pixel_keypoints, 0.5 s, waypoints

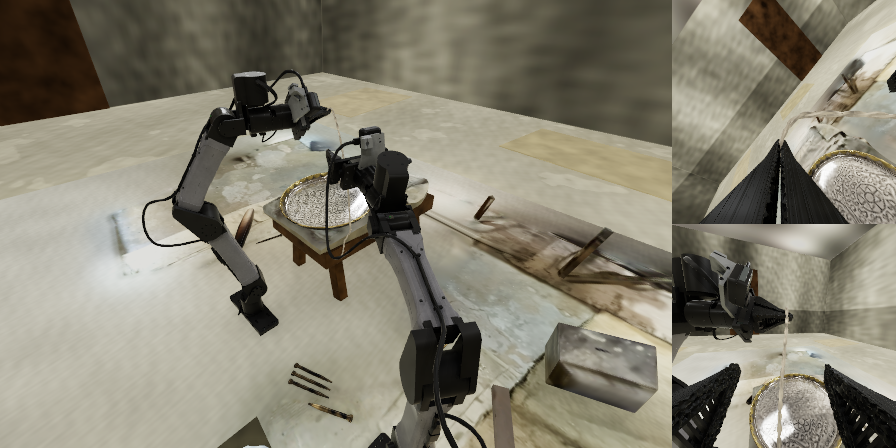R 25 -166 761, -42 -69 58, 90 -25 36, 90. L -25 -279 826, 91 -23 35, 26 96 -5, 3. Camera 847, 0 -83 -56

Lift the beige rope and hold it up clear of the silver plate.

R530430533489390538522381527 L444342500491338500489329500
